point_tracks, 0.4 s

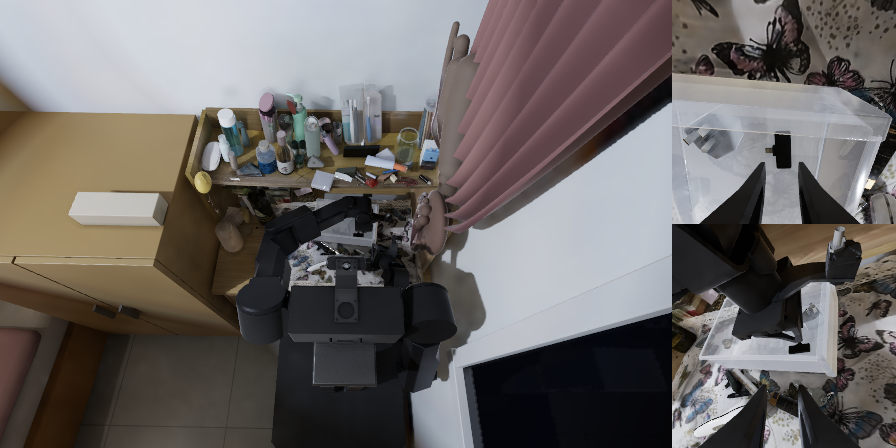R 146 82 1239, -29 -51 81, 90 14 41, 21. L 113 18 1380, 8 45 89, -3 89 -45, 23. Camera 1303, 1 -46 -89
0: (390.4, 267.1, 1.142)
1: (371.6, 246.0, 1.231)
2: (381.4, 247.3, 1.248)
10: (363.7, 214.3, 1.273)
11: (364.1, 233.4, 1.370)
12: (364.1, 223.8, 1.390)

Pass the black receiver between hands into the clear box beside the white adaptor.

0: (392.6, 267.1, 1.143)
1: (374.3, 245.7, 1.233)
2: (384.4, 247.3, 1.249)
10: (362.8, 214.7, 1.281)
11: (362.9, 234.2, 1.377)
12: (362.8, 224.5, 1.397)
